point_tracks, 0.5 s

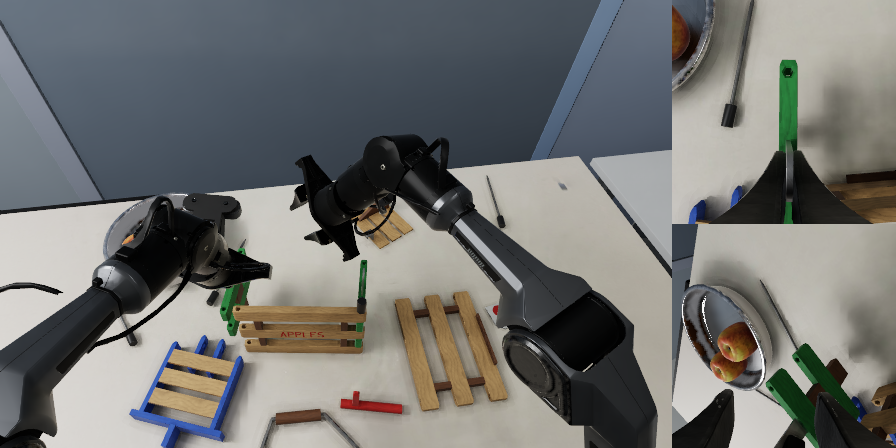R -50 -5 702, -54 25 80, 44 90 1, 43. L -171 78 699, 4 24 97, 99 9 -6, 3. Camera 746, 0 -65 -76
0: (347.4, 198.0, 0.607)
1: (296.4, 202.8, 0.702)
2: (313.8, 238.4, 0.703)
10: (203.2, 260.6, 0.583)
11: (235.5, 273.4, 0.698)
12: (221.4, 272.1, 0.700)

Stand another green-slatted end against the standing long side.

0: (347.3, 198.0, 0.607)
1: (296.3, 202.8, 0.702)
2: (313.9, 238.6, 0.703)
10: (204.8, 262.5, 0.584)
11: (235.3, 278.0, 0.698)
12: (223.0, 276.9, 0.699)
